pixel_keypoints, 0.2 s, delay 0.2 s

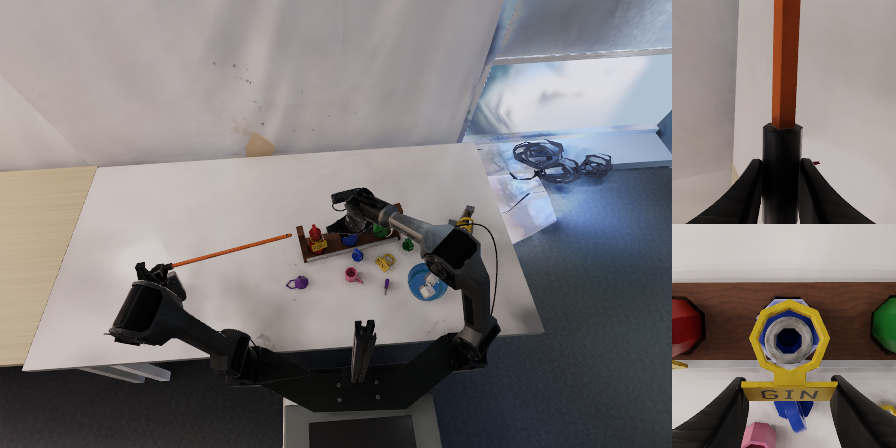R 51 21 1055, -4 33 94, 96 -25 13, 47. L -500 134 1000, -13 -54 83, 14 82 55, 20. Camera 1031, -3 -52 -86

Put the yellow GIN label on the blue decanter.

R520494507508517507526510505 L314615500328573494325566505
